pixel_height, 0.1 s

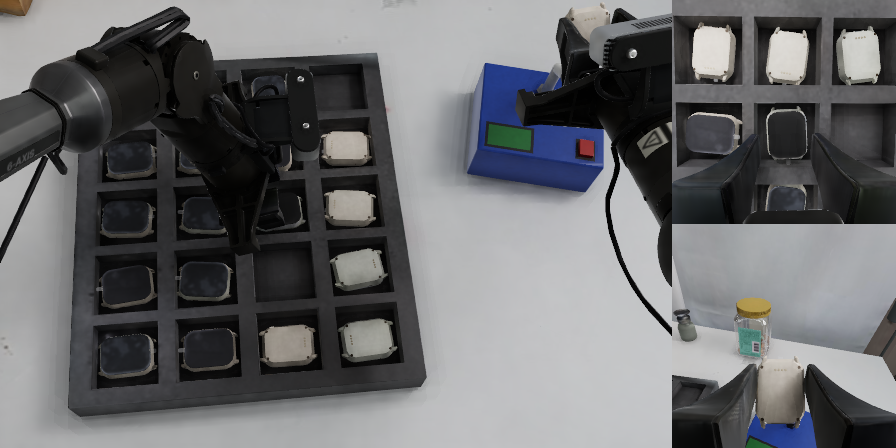R 227 481 392, -15 27 95, 98 -8 18, 37. L -34 663 330, 32 95 3, 11 -1 -99, 42. Camera 724, 4 91 41, 100 -5 0

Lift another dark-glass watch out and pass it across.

R582069190501497470489 L268197061500500500499
